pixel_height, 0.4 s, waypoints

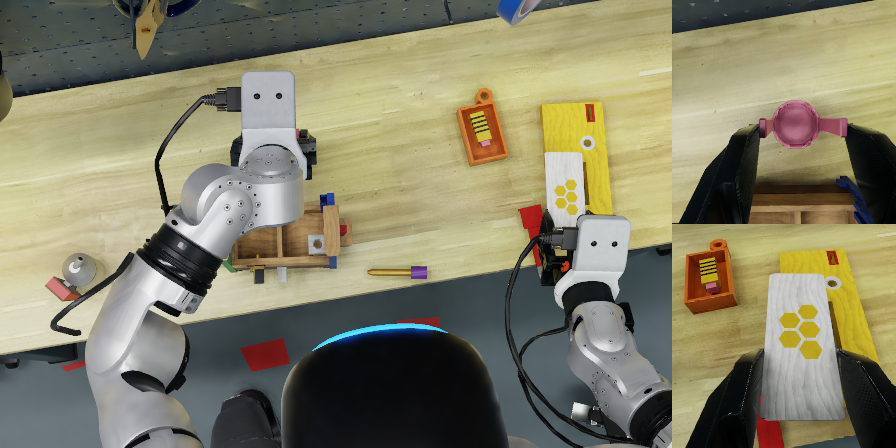R 252 979 170, -1 53 85, 100 4 -1, 41. L -62 915 242, -3 86 50, 100 2 3, 49. Camera 1029, 0 99 17, 100 0 0

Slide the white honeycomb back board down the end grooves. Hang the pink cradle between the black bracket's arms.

R496216096482449520459 L180153202500558498456
